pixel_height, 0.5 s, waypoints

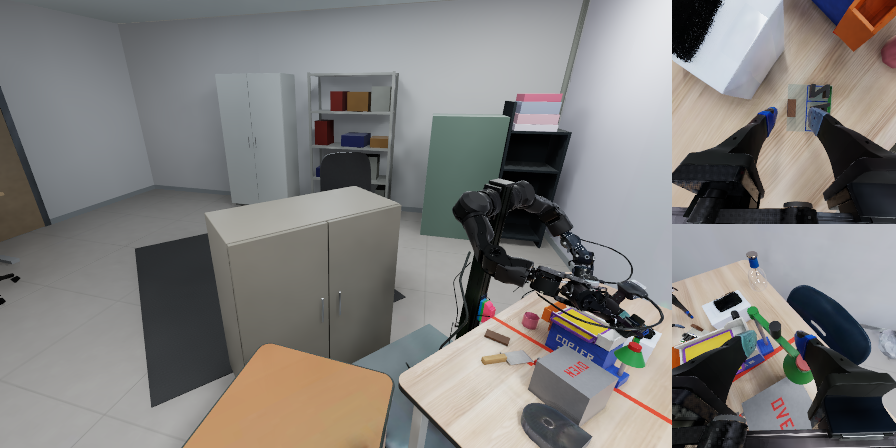R 803 577 681, 88 48 -1, -1 0 -100, 47. L 964 782 1028, -20 82 -54, -94 0 34, 40. Camera 843, 0 39 92, 100 0 0

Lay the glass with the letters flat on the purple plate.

R636325266500500500501 L580308054499501500494
